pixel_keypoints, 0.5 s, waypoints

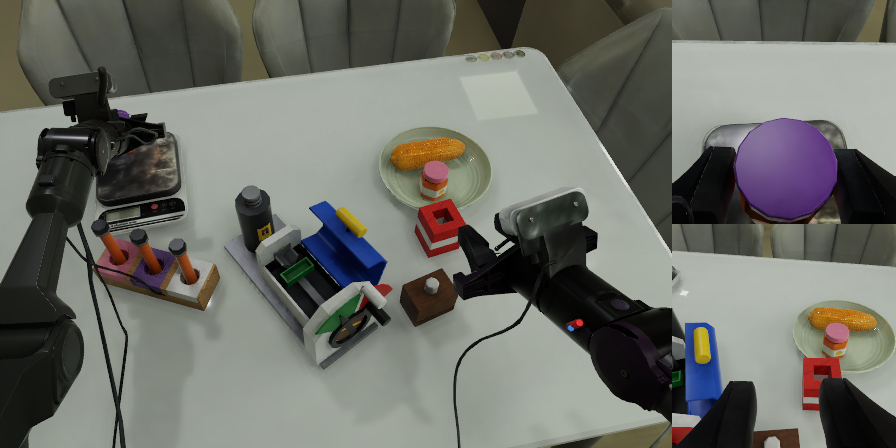R 168 8 613, -35 -43 84, 92 -30 23, 30. L -336 -147 859, -12 -28 95, 99 -13 9, 45. Camera 743, 0 -58 -82

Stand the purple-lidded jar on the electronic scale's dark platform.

R724594500628522499671499501 L267387518295370514283372519
